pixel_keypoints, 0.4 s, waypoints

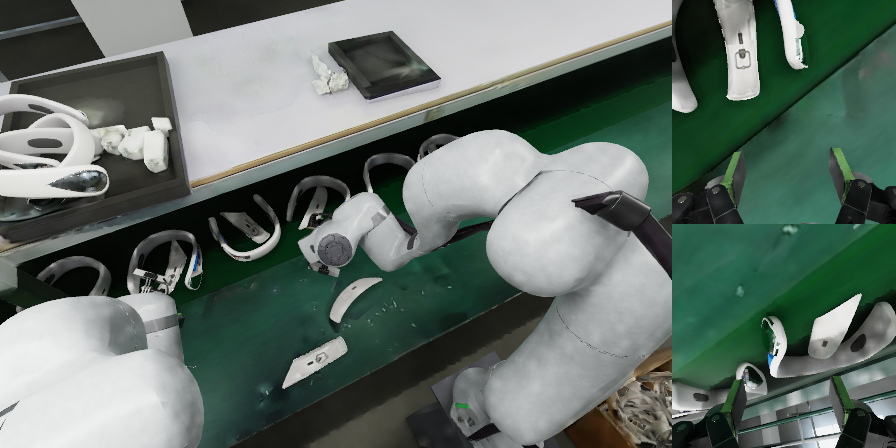R -5 4 1003, -1 -13 99, -97 -25 -4, 77. L -449 234 889, -6 13 99, 97 24 3, 77. Camera 952, 0 -53 -85

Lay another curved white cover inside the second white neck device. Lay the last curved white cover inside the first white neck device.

R517528449529527458494512453 L304649475348646477309632479
